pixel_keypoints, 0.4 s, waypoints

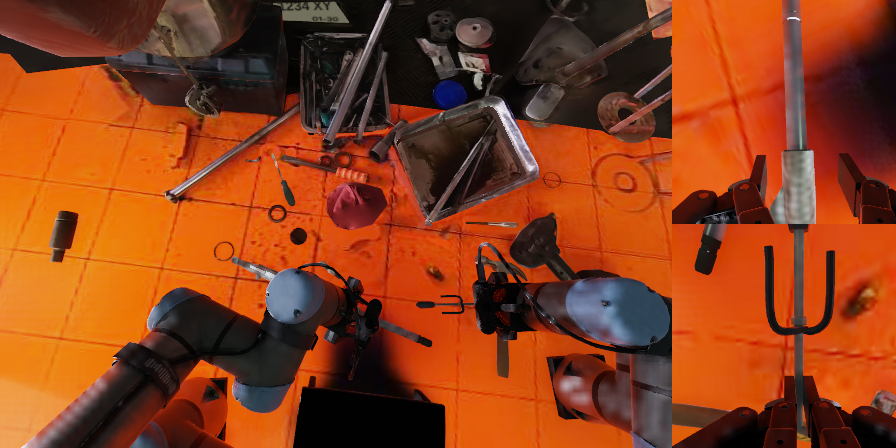R 327 178 608, -1 26 96, -1 -96 26, 7. L 44 210 647, 35 37 86, -39 89 -22, 51. Camera 755, 3 -23 -97

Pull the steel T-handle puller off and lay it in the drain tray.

R679535529646555526643542522 L501624500514652501523613499
